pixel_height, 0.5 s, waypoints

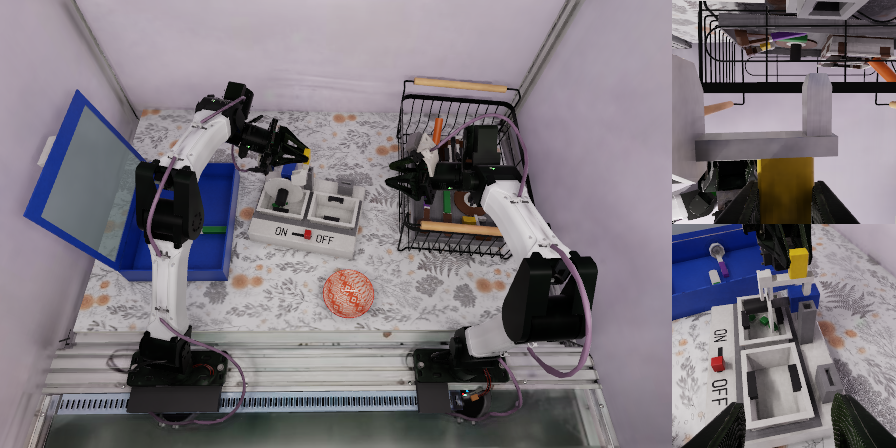R 152 689 517, -85 42 32, 36 1 93, 37. L -49 735 606, 94 34 -8, 9 0 100, 22. Camera 937, 3 87 50, 100 -4 0

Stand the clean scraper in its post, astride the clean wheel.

R395175248500500500501 L303157189501500500488
